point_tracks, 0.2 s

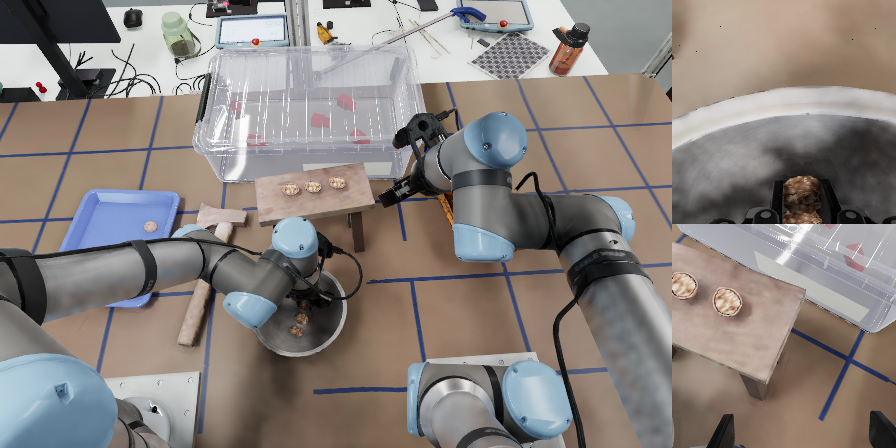R 132 -72 820, -27 10 96, 83 -48 29, 88. L -70 186 949, 0 52 86, 94 29 -18, 27. Camera 935, -1 -52 -85
0: (430.7, 175.4, 0.705)
1: (380.2, 200.6, 0.804)
2: (421.9, 176.4, 0.835)
10: (302.0, 283.1, 0.846)
11: (315.3, 306.6, 0.944)
12: (296.7, 300.0, 0.953)

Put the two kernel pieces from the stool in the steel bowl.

0: (430.7, 175.4, 0.705)
1: (380.2, 200.7, 0.804)
2: (421.8, 176.5, 0.835)
10: (301.7, 283.6, 0.849)
11: (317.9, 308.1, 0.946)
12: (293.4, 299.5, 0.957)
